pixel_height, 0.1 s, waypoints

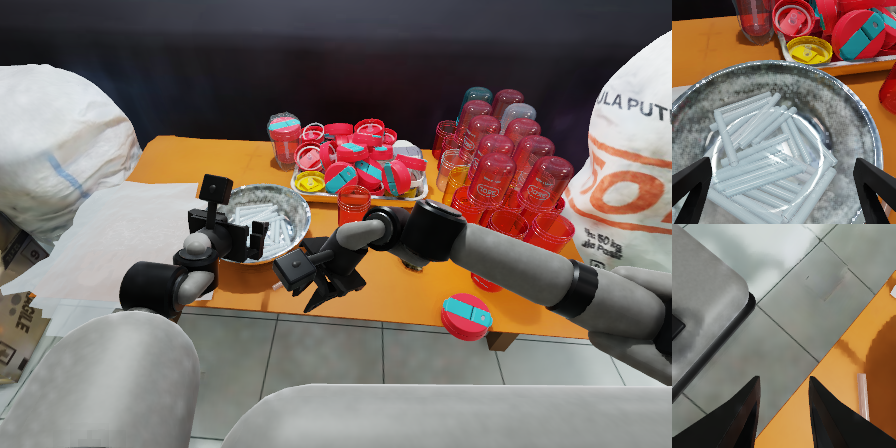R -51 465 283, -55 81 -22, -59 -18 78, 30. L -178 454 445, 23 43 87, 97 1 -26, 89. Base. Camera 580, 0 72 70, 100 0 0

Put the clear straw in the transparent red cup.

R304299115500500500499 L244222125499499500500 B515498500
